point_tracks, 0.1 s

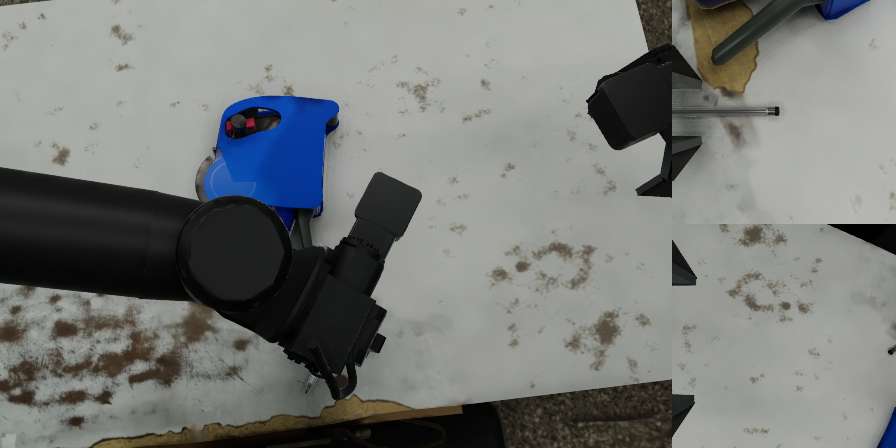R 271 -71 656, -19 33 93, -43 -87 22, 78. L 0 111 725, 1 24 97, 89 43 -11, 37. Camera 758, 0 -25 -97
0: (712.1, 82.6, 0.545)
1: (652.4, 193.4, 0.645)
2: (597.6, 104.4, 0.667)
10: (334.7, 317.1, 0.609)
11: (360.0, 342.8, 0.722)
12: (311.3, 318.2, 0.728)

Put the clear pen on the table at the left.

0: (712.1, 82.8, 0.545)
1: (652.0, 193.2, 0.645)
2: (597.8, 104.9, 0.667)
10: (333.6, 318.4, 0.615)
11: (358.4, 343.2, 0.728)
12: (310.9, 319.3, 0.735)
